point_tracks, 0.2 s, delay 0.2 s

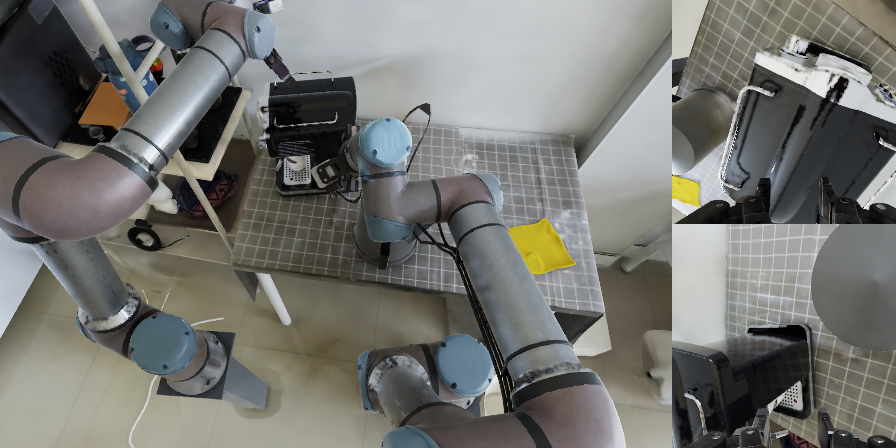R 18 -140 909, -20 -5 98, -2 100 5, 42. L -117 -353 954, 48 44 76, -39 -67 63, 42. Camera 1030, -3 -49 -87
0: (357.1, 156.5, 0.791)
1: (343.9, 149.0, 0.907)
2: (343.4, 176.3, 0.910)
10: (255.7, 37.2, 0.862)
11: (283.3, 71.5, 0.973)
12: (291.3, 82.8, 0.934)

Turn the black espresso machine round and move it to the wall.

0: (314.4, 126.0, 0.799)
1: (313.5, 113.4, 0.909)
2: (315.5, 141.1, 0.923)
10: (267.5, 16.9, 0.950)
11: (296.8, 54.3, 1.046)
12: (297.5, 63.5, 1.002)
